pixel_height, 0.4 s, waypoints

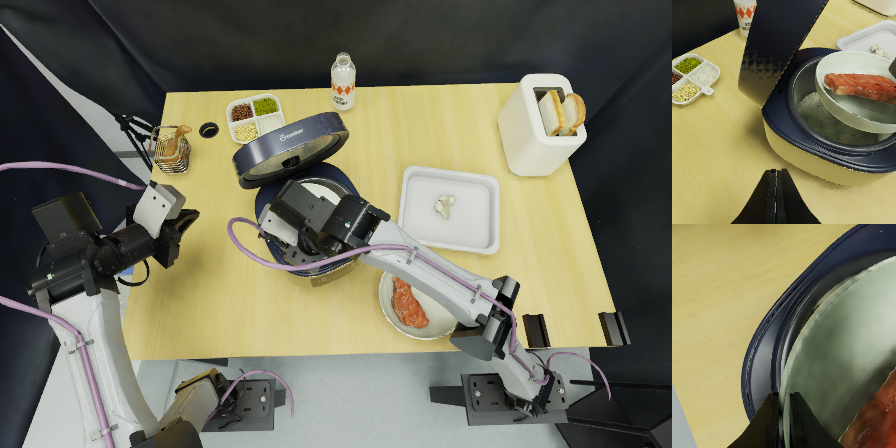R -89 708 255, -41 89 18, 36 -2 93, 5. L -265 608 279, 52 53 67, 77 5 -64, 0. Camera 939, -2 92 39, 100 2 0

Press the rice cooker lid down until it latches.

R292238222494522510495 L191216324498498493500
